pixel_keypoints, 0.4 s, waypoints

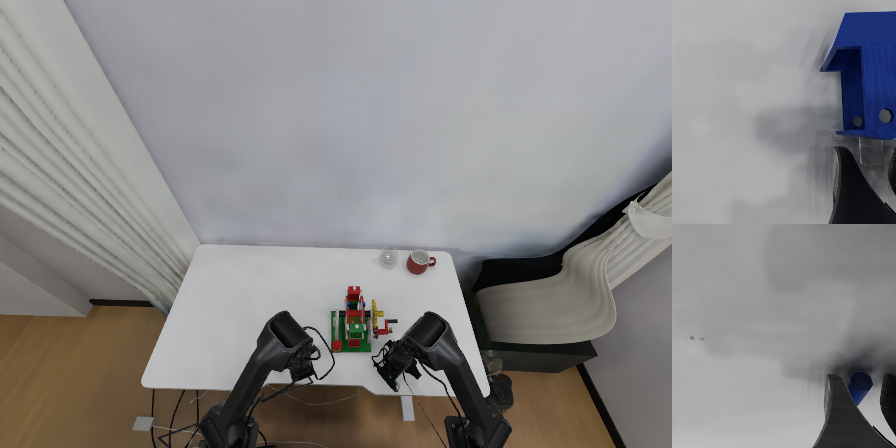R 253 485 1027, 35 37 86, -61 -60 51, 24. L -152 462 1020, -24 24 94, 90 -32 31, 23. Camera 1103, 2 -66 -75

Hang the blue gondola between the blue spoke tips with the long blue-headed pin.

R565702502571704507567697496 L461703502460689498455693505
